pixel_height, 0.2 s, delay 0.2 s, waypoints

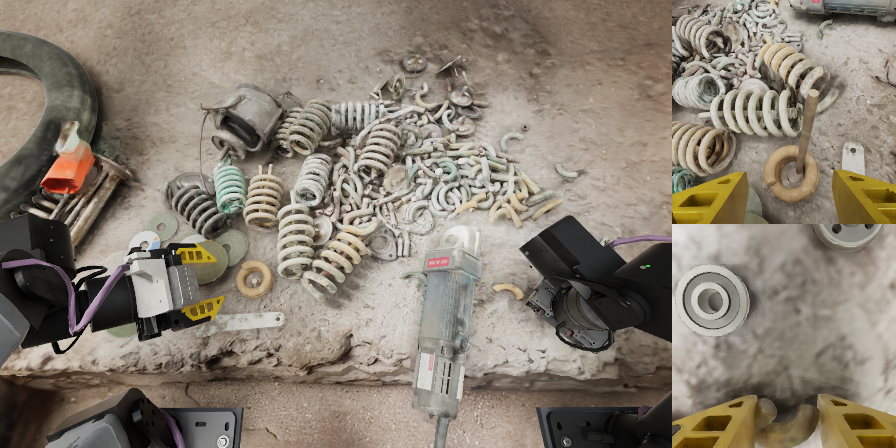R 340 568 133, 25 95 18, 71 -5 -70, 30. L -160 458 146, 79 50 37, 26 27 -93, 44. Camera 582, 0 89 45, 100 0 0

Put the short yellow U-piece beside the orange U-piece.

R553304019507500501470 L211281125499500501501
